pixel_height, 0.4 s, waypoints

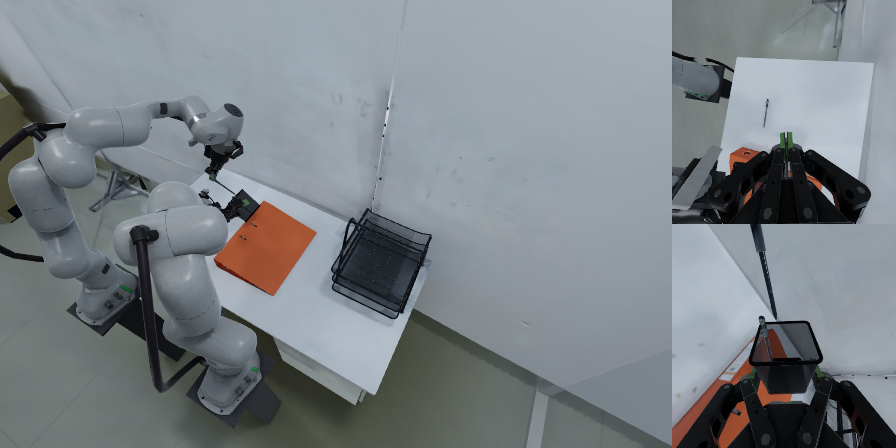R -379 1064 857, 50 46 74, 61 -79 7, 77. L -505 996 963, -47 88 -6, 28 21 94, 5. Camera 1238, 0 81 59, 100 0 0

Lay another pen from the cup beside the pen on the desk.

R242208174500500500460 L194197142498509438496
